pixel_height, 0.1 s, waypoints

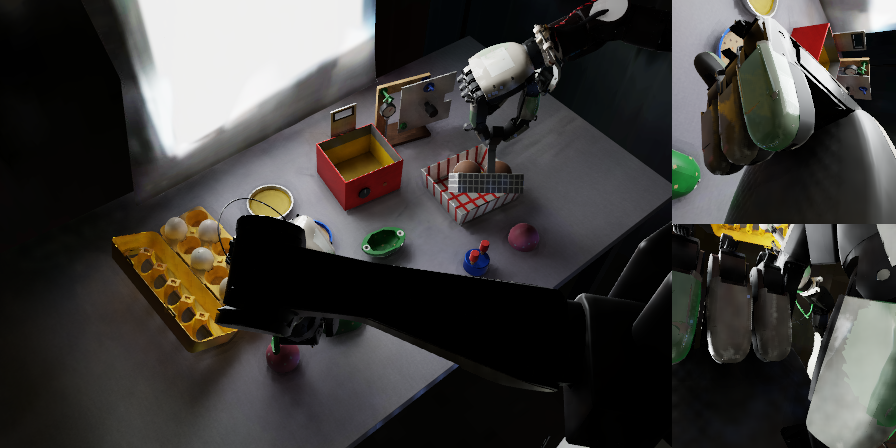R 269 756 799, -1 79 -61, 100 2 1, 18, tips 37 92 76, 40 49 81, 23 72 13, 39 70 1, 56 70 -11. L -102 875 592, -32 94 10, 32 1 95, 61, tips 22 -117 78, 20 -29 82, 15 -74 14, 32 -74 2, 48 -75 -9. Camera 959, 0 78 63, 100 0 0

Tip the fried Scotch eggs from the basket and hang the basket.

R491125185454528502482t500500500i500500500 L274278084500499499497t500499500i500501500
